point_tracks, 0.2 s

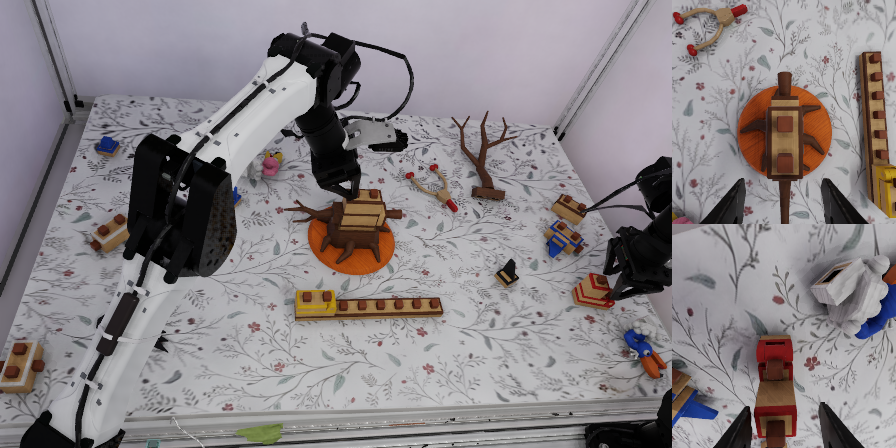R 492 104 825, -16 64 75, -13 74 -66, 49. L 22 -70 771, 34 56 75, 9 78 -62, 53. Camera 699, 15 -62 -77
0: (660.3, 241.4, 0.735)
1: (609.1, 267.3, 0.848)
2: (619.4, 299.5, 0.802)
10: (322.8, 129.9, 0.681)
11: (351.7, 198.3, 0.749)
12: (347.0, 166.1, 0.794)

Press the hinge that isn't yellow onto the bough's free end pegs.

0: (647.3, 248.3, 0.757)
1: (599.2, 271.1, 0.872)
2: (608.5, 303.4, 0.827)
10: (322.9, 129.9, 0.681)
11: (351.7, 198.2, 0.749)
12: (347.0, 166.2, 0.794)
